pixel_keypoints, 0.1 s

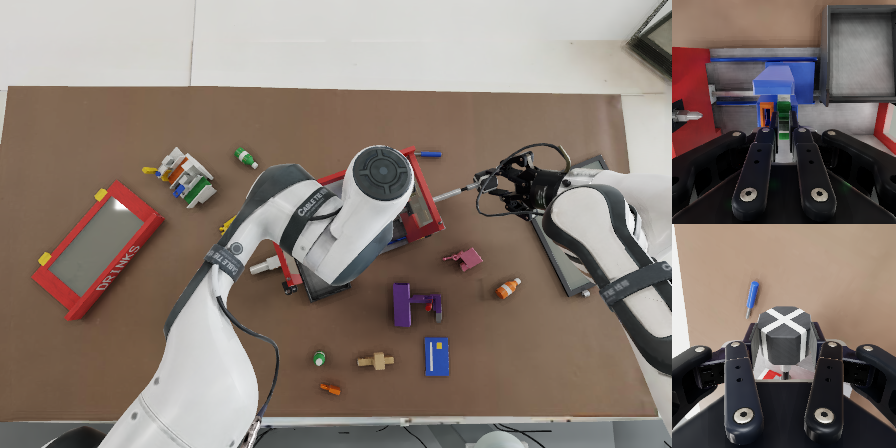R 338 -91 791, -43 -23 88, 27 89 36, 44. L 51 2 755, -1 18 98, -94 33 -7, 12. Camera 890, 2 -14 -99

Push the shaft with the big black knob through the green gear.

R704451497653431507654447489 L530483500520503500529498499
